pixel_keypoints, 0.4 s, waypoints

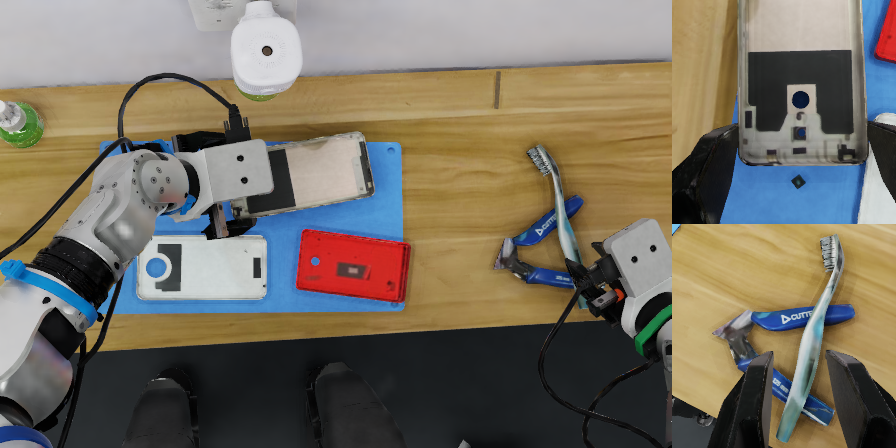R 257 35 819, -38 -47 80, 87 -48 12, 30. L -97 -40 828, 46 -5 88, 18 98 -4, 71. Camera 864, 6 -17 -98

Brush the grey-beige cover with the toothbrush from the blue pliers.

R847657477735590479776545482 L334444500412477501404408499
